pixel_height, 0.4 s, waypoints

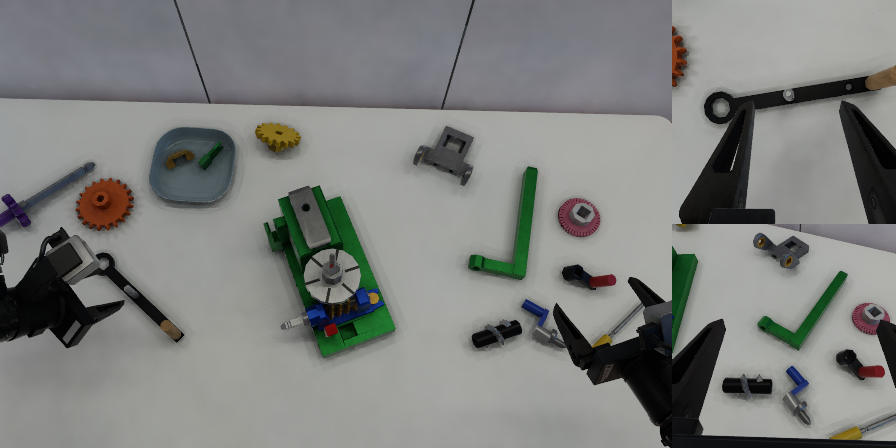R 303 686 182, -30 35 89, 95 1 32, 96. L -309 786 226, 45 78 44, 64 6 -76, 55. Camera 894, 0 93 38, 100 0 0

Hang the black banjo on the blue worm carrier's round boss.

R600302208500500500501 L096305077502487489500
